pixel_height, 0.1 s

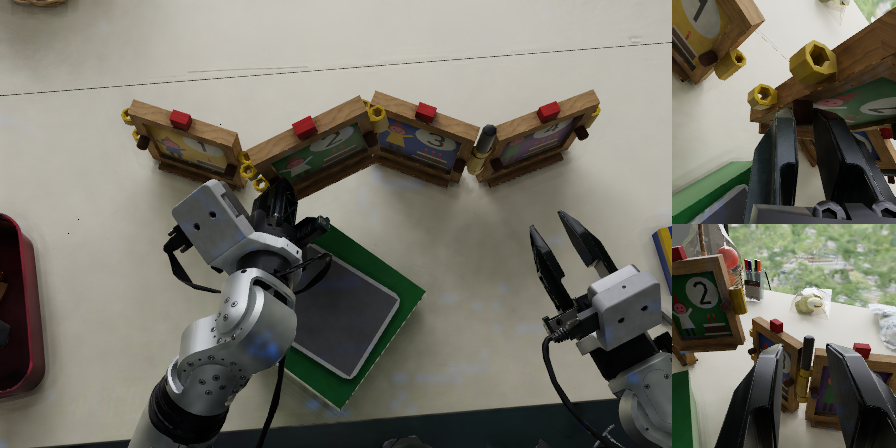R 185 735 208, -45 1 90, 89 -8 44, 24. L -54 788 261, 5 51 86, 71 -62 33, 12. Camera 946, 0 96 28, 100 0 0

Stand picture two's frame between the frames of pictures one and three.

R556228210500501499501 L264197121492491512488
